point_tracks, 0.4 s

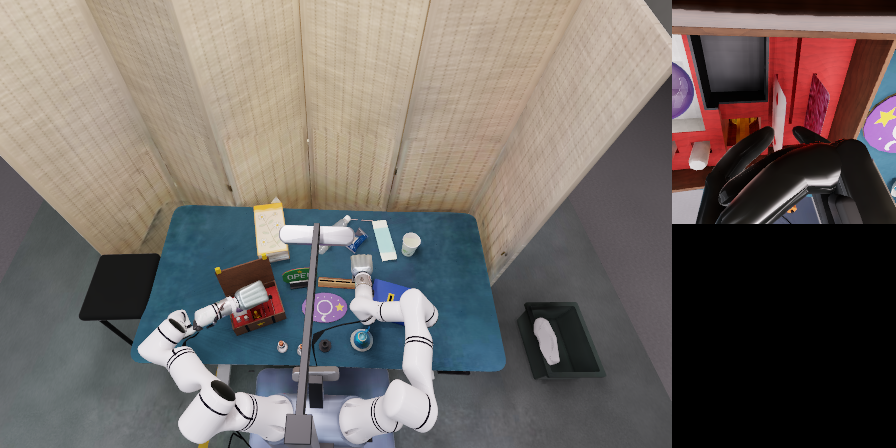R 75 202 1451, -42 49 76, 0 -84 54, 1, tips -18 106 102, -40 111 133, -43 79 93, -54 79 74, -68 84 61. L -285 293 1393, 23 62 75, 90 -43 9, 14, tips 28 98 113, 53 113 132, 49 78 87, 63 78 74, 72 83 55. Camera 1402, 2 -56 -83
0: (369.7, 262.4, 1.360)
1: (354.9, 277.4, 1.446)
2: (354.8, 272.6, 1.457)
3: (-0.018, 0.106, 0.102)
4: (-0.040, 0.111, 0.133)
5: (-0.043, 0.079, 0.093)
6: (-0.054, 0.079, 0.074)
7: (-0.068, 0.084, 0.061)
10: (248.4, 285.3, 1.303)
11: (265.3, 299.0, 1.394)
12: (257.1, 303.1, 1.391)
13: (0.028, 0.098, 0.113)
14: (0.053, 0.113, 0.132)
15: (0.049, 0.078, 0.087)
16: (0.063, 0.078, 0.074)
17: (0.072, 0.083, 0.055)

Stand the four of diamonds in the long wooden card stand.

0: (369.6, 263.1, 1.365)
1: (354.8, 277.9, 1.451)
2: (354.6, 273.3, 1.462)
10: (248.4, 285.3, 1.303)
11: (265.1, 299.1, 1.394)
12: (257.3, 303.0, 1.391)
